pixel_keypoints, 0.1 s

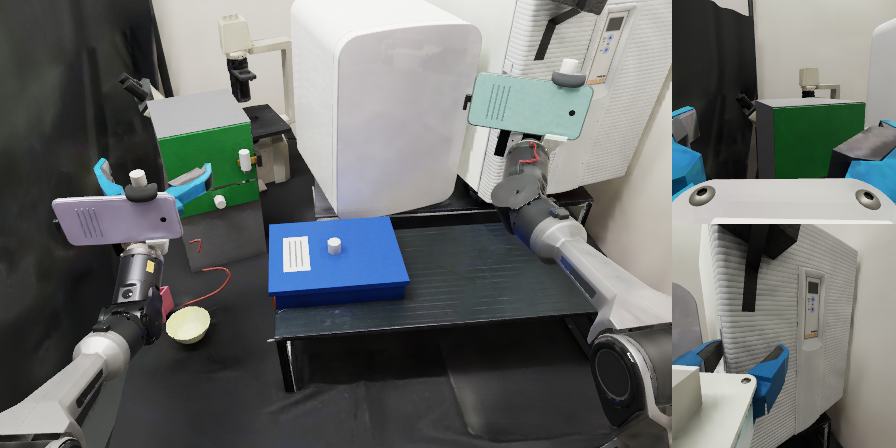R 328 -217 810, 36 -68 64, 93 22 -29, 81. L -305 -107 818, -7 -81 59, 100 -4 7, 135. Camera 744, -1 -79 -61

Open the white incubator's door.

R691379492668313493727325495
